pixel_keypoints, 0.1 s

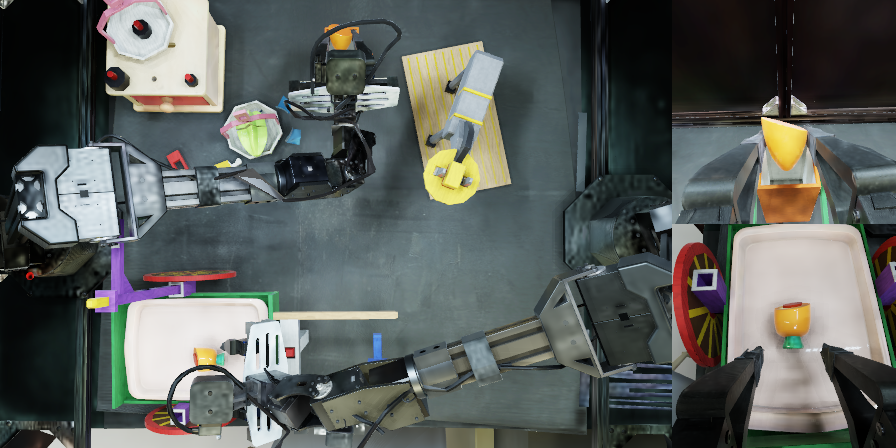R -154 202 711, -70 3 72, 0 -100 3, 44. L 8 -269 728, -2 -96 29, 100 -3 -2, 28. Camera 852, -1 -3 -100

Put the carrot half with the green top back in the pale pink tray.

R446736488394747488394674489 L508340512528231512484233512
